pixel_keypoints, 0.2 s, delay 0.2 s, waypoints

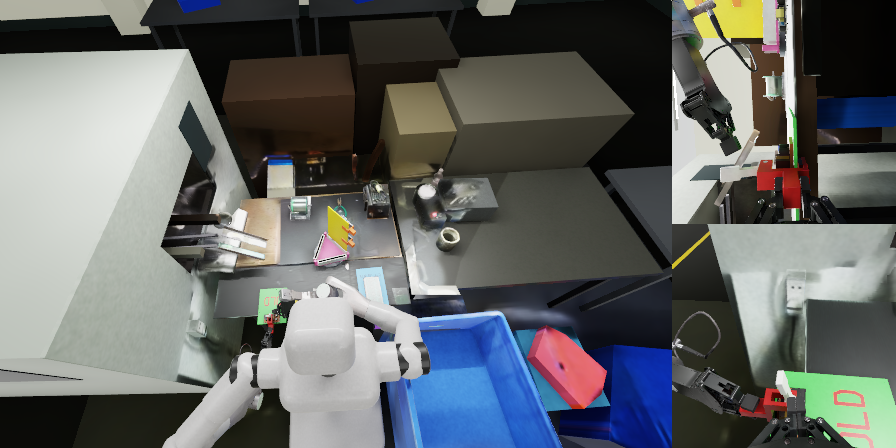R -256 368 1250, -88 37 29, -17 -83 53, 0. L -281 461 1277, 19 -83 52, 1 53 85, 16. Camera 1330, -2 -53 -85

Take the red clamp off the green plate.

R466617501442632502441625502 L426707497436663492435661503
